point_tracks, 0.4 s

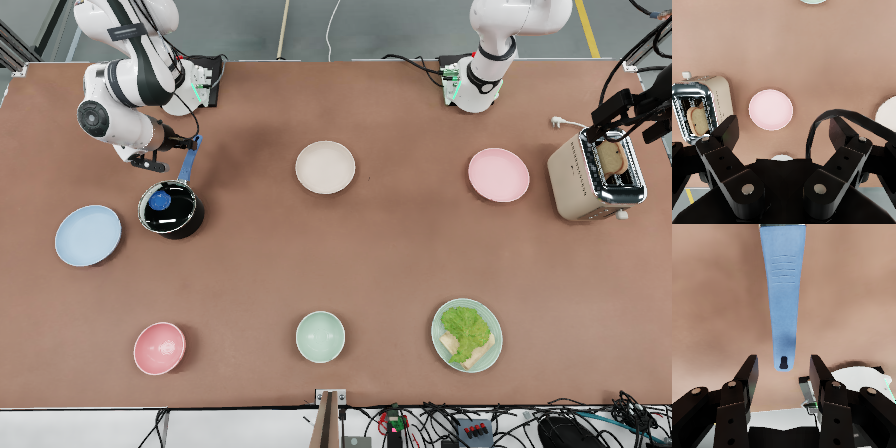R -458 -243 1034, 10 -8 99, -97 -22 8, 50. L 466 -142 562, 2 31 95, -100 -1 2, 87. Camera 1035, 0 -32 -95
0: (162.3, 137.8, 0.915)
1: (196.9, 146.8, 1.031)
2: (175.5, 142.1, 1.037)
10: (686.6, 88.0, 0.448)
11: (583.9, 138.1, 0.563)
12: (649.8, 138.3, 0.560)

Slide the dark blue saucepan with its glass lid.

0: (168.3, 145.4, 0.951)
1: (201.1, 153.4, 1.067)
2: (180.4, 148.8, 1.073)
10: (652.7, 97.3, 0.475)
11: (571.8, 141.7, 0.590)
12: (609.7, 143.7, 0.589)
